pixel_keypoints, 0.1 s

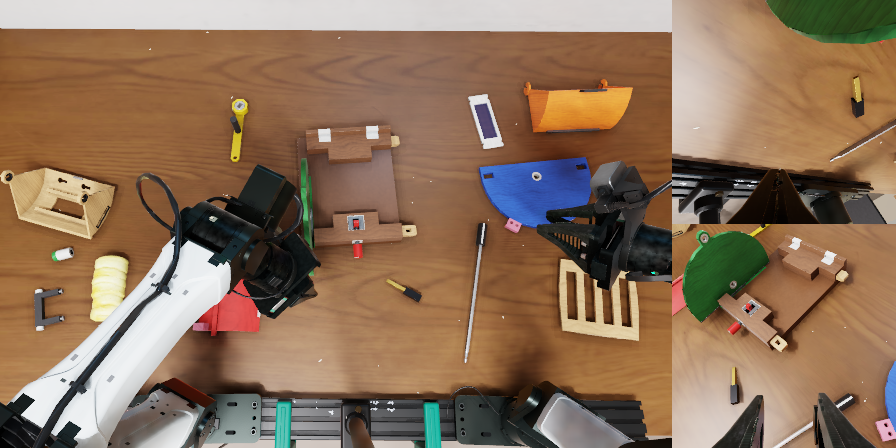R 279 2 584, -70 -27 66, 65 -62 44, 23. L -36 98 668, 46 39 80, 72 -69 -8, 0. Camera 786, 0 -32 -95

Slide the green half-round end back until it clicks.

R822545500707516502720488498 L436583509476600527465610527
